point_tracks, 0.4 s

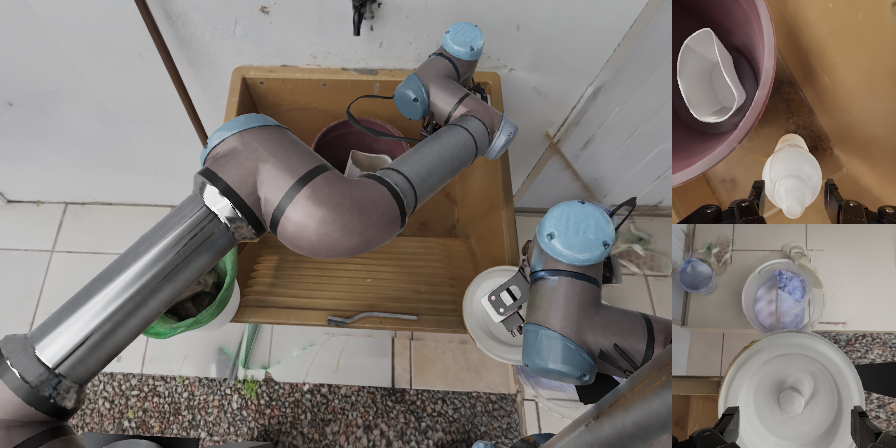R 330 129 803, 20 39 90, -4 92 -39, 87. L 235 -213 1140, 1 39 92, 54 -78 32, 51. Camera 1201, -2 -39 -92
0: (544.6, 280.0, 0.695)
1: (526.8, 270.0, 0.824)
2: (534.3, 332.0, 0.782)
10: (443.3, 104.6, 1.030)
11: (440.6, 125.4, 1.151)
12: (426.6, 146.4, 1.128)

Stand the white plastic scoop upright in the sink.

0: (544.6, 280.0, 0.695)
1: (526.8, 269.8, 0.824)
2: (534.3, 332.1, 0.782)
10: (445.3, 92.3, 0.989)
11: (442.6, 114.4, 1.112)
12: (427.5, 137.3, 1.087)
